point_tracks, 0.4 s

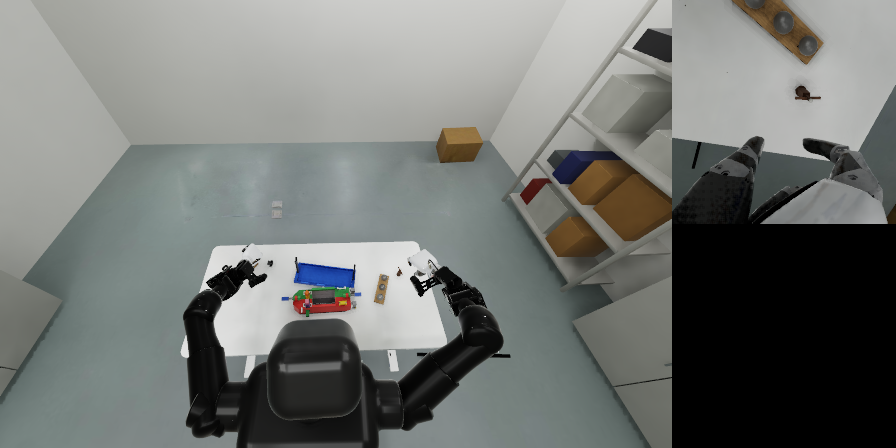R 326 194 1079, -9 47 88, -35 -84 41, 31, tips -1 123 194, 0 173 211, -15 121 160, -37 126 155, -59 132 151. L -413 178 1227, -44 33 84, 55 -64 54, 71, tips 4 87 198, 5 187 210, 18 115 159, 40 119 155, 62 123 151. Camera 1141, 2 -63 -77
0: (423.5, 259.8, 0.974)
1: (415.3, 275.0, 1.068)
2: (409.6, 264.0, 1.090)
3: (-0.001, 0.123, 0.194)
4: (0.000, 0.173, 0.211)
5: (-0.015, 0.121, 0.160)
6: (-0.037, 0.126, 0.155)
7: (-0.059, 0.132, 0.151)
10: (255.0, 255.1, 1.126)
11: (257.6, 254.0, 1.251)
12: (243.8, 267.5, 1.203)
13: (0.004, 0.087, 0.198)
14: (0.005, 0.187, 0.210)
15: (0.018, 0.115, 0.159)
16: (0.040, 0.119, 0.155)
17: (0.062, 0.123, 0.151)

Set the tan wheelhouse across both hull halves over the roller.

0: (424.9, 259.9, 0.974)
1: (417.0, 275.8, 1.068)
2: (410.7, 263.5, 1.092)
3: (-0.001, 0.123, 0.193)
4: (0.000, 0.172, 0.211)
10: (255.1, 255.4, 1.131)
11: (258.1, 254.0, 1.257)
12: (243.5, 268.2, 1.206)
13: (0.004, 0.088, 0.198)
